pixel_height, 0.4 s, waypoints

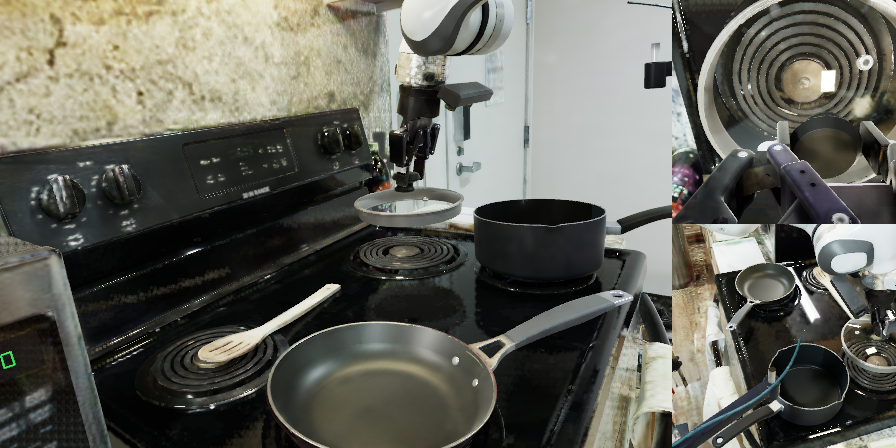R 126 151 839, -12 98 14, -64 3 -77, 55. Camera 364, -2 26 96, 100 9 0

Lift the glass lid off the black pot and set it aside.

R406214142499497500460
